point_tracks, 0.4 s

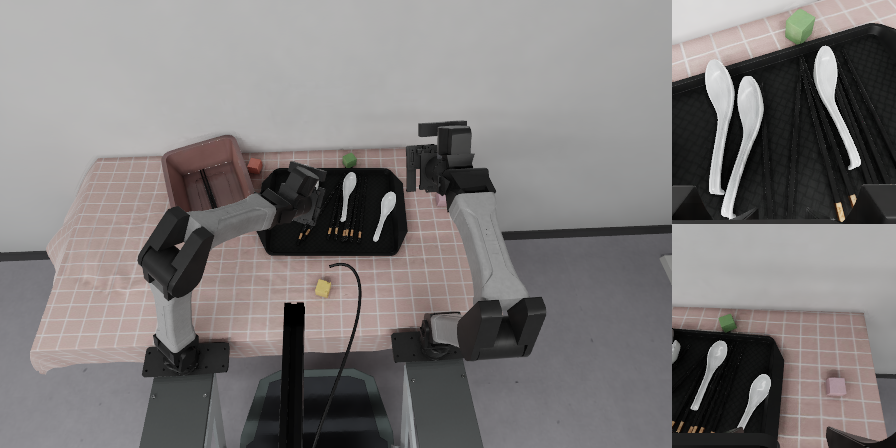R 214 -102 898, -5 -31 95, 100 -8 3, 73. L -77 -25 1062, 25 -15 96, 93 31 -20, 40. Camera 979, 0 -48 -88
0: (442.5, 193.0, 0.785)
1: (406.8, 182.5, 0.897)
2: (445.5, 179.6, 0.900)
10: (292.9, 221.4, 0.948)
11: (318.3, 218.5, 1.056)
12: (298.7, 211.9, 1.068)

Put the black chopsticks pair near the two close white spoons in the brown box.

0: (442.4, 193.0, 0.785)
1: (406.8, 182.5, 0.897)
2: (445.5, 179.6, 0.900)
10: (292.2, 227.9, 0.962)
11: (316.4, 226.9, 1.072)
12: (297.1, 220.1, 1.084)
